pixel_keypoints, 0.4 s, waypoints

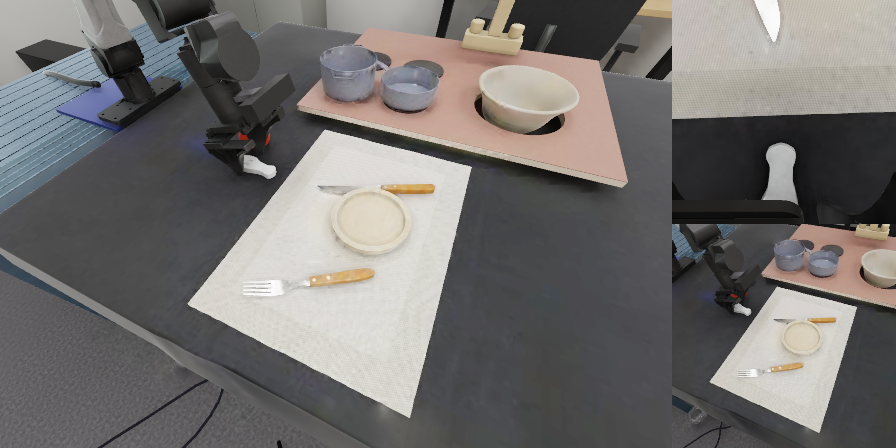R -169 -122 533, 31 67 67, -44 73 -52, 60. Camera 373, -2 -59 -81

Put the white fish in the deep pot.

R379319503427393499403428504
